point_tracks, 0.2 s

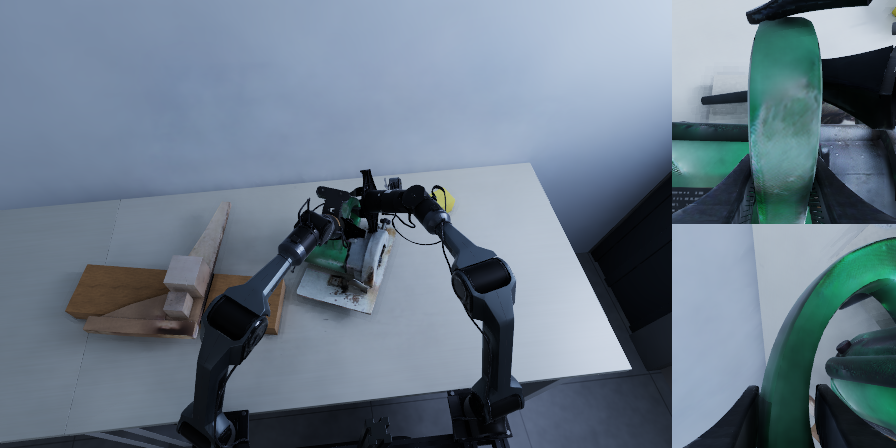R 39 -60 1088, -69 -4 72, 13 98 17, 32. L 15 6 1055, 27 0 96, 94 21 -26, 29. Camera 1053, -2 -55 -83
0: (384.9, 201.5, 1.001)
1: (349.2, 192.0, 1.083)
2: (351.5, 211.2, 1.092)
10: (328.4, 226.5, 0.940)
11: (350.5, 228.2, 1.049)
12: (332.8, 224.2, 1.062)

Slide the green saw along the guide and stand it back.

0: (387.8, 196.3, 0.980)
1: (351.3, 190.5, 1.062)
2: (351.7, 198.1, 1.065)
10: (327.3, 222.0, 0.917)
11: (345.4, 220.0, 1.029)
12: (338.1, 218.1, 1.034)
